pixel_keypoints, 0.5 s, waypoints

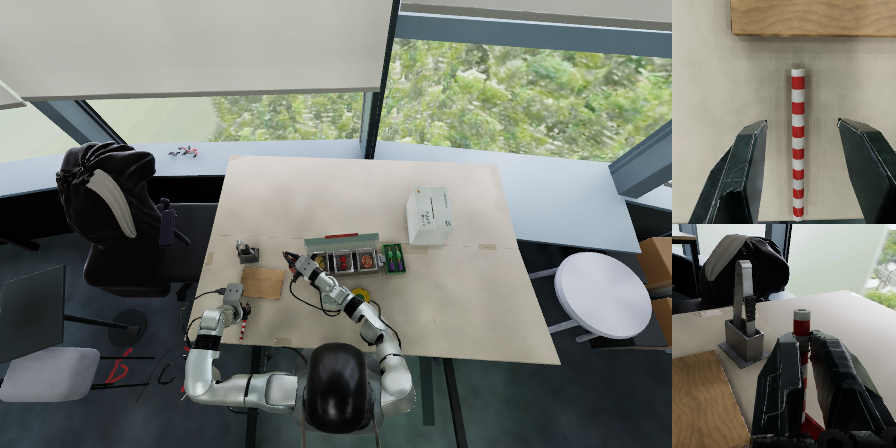R -159 104 966, -82 -50 26, 56 -79 25, 8. L -308 283 977, 4 16 99, 100 5 -5, 40. Camera 1050, -1 -43 -90

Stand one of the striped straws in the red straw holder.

R482580516451554518454547515 L393635500415628500400626500
